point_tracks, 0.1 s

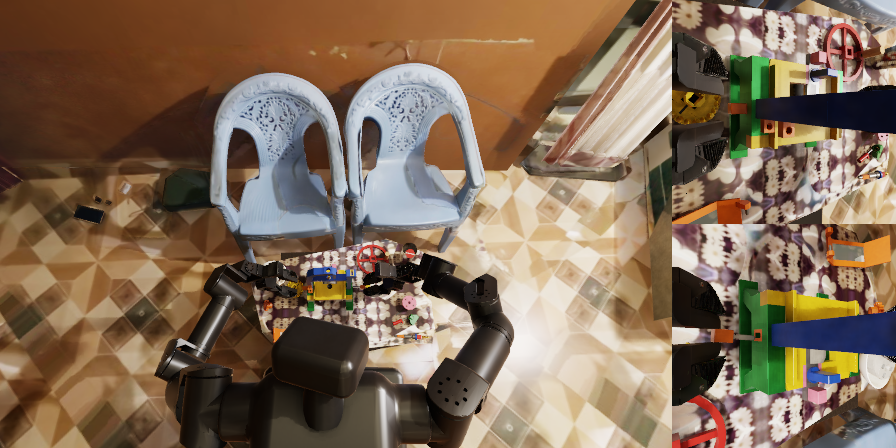R 116 243 1372, -65 34 69, -1 -90 43, 14. L -156 233 1344, 65 32 69, 1 90 -43, 28. Camera 1405, -1 -43 -90
0: (389.5, 279.8, 1.290)
1: (366.4, 291.2, 1.365)
2: (366.0, 282.6, 1.380)
10: (269.9, 278.9, 1.261)
11: (294.4, 291.9, 1.334)
12: (294.9, 279.6, 1.354)

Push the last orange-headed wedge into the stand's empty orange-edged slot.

0: (389.1, 279.2, 1.289)
1: (366.2, 289.3, 1.367)
2: (365.8, 284.2, 1.376)
10: (269.9, 279.0, 1.261)
11: (294.4, 292.0, 1.334)
12: (294.9, 279.7, 1.354)
